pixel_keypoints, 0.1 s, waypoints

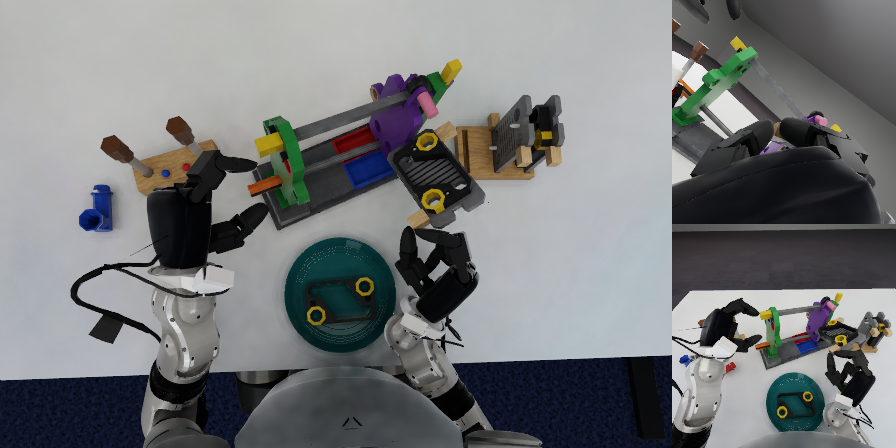R 108 4 543, -48 -88 -2, 72 -38 -57, 8, tips -12 69 124, -8 83 116, -48 41 56. L -97 -42 488, 70 -45 55, -13 -84 -53, 45, tips 11 50 125, 12 103 133, 47 35 55. Camera 692, 1 -20 -98

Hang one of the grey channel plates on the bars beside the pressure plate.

R622625506572510508584500517t500500500i500500500 L375533460456409468464486486t500501500i500500500
